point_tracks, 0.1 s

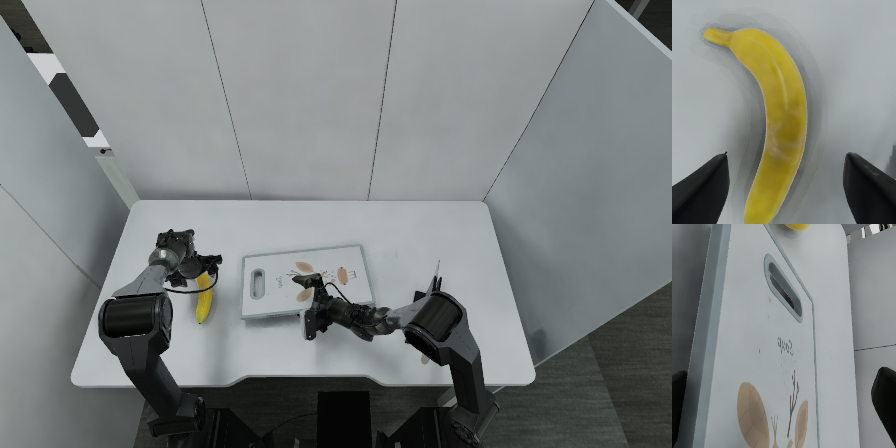R -95 191 1040, -75 -17 64, -8 -93 -35, 99. L -369 144 1060, -7 46 89, 93 -30 23, 65. Camera 1050, 2 -57 -82
0: (334.0, 310.4, 0.963)
1: (302.5, 315.6, 1.061)
2: (297.4, 276.2, 1.019)
10: (187.0, 260.9, 0.953)
11: (214.4, 272.3, 1.070)
12: (182.6, 282.8, 1.050)

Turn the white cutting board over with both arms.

0: (335.4, 311.7, 0.977)
1: (304.5, 315.7, 1.075)
2: (299.7, 277.0, 1.032)
10: (187.0, 260.9, 0.953)
11: (214.6, 272.2, 1.070)
12: (182.4, 282.9, 1.050)
